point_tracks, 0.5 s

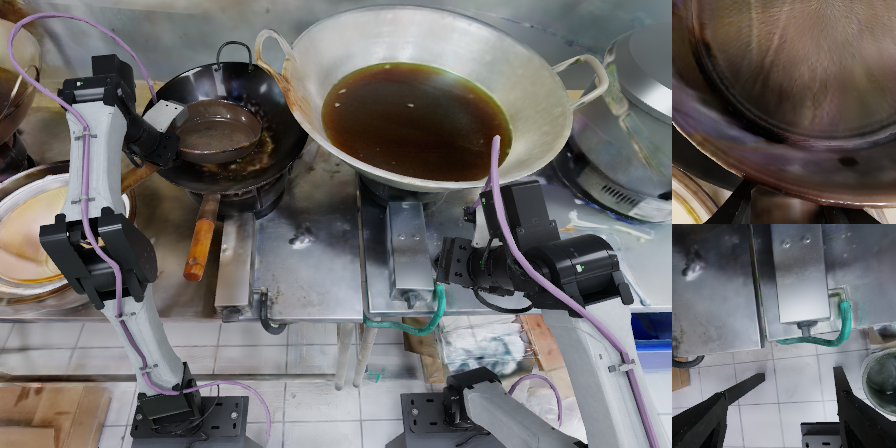R 193 70 632, -19 11 98, 96 23 16, 56. L -344 -137 806, 8 19 98, 93 33 -15, 28. Camera 856, 3 -56 -83
0: (498.5, 266.9, 0.515)
1: (433.1, 261.9, 0.626)
2: (475.7, 271.9, 0.638)
10: (136.4, 133.5, 0.689)
11: (180.3, 161.4, 0.803)
12: (160.4, 154.4, 0.810)

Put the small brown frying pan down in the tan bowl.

0: (498.5, 267.0, 0.515)
1: (433.1, 261.9, 0.626)
2: (475.7, 271.9, 0.638)
10: (133.1, 122.4, 0.673)
11: (175.2, 143.3, 0.790)
12: (166.8, 140.1, 0.793)
